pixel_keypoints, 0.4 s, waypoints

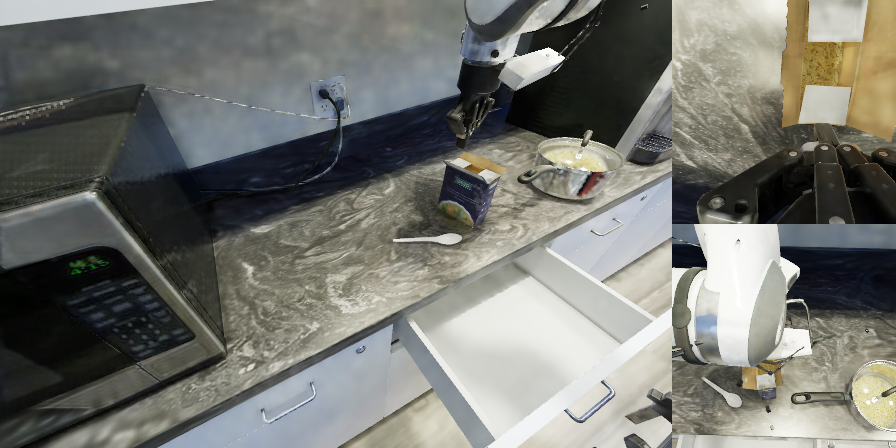R 281 -182 603, 7 71 70, -81 46 -37, 0. Camera 464, -9 -74 -66

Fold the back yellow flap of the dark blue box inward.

R658292483642377484636382484
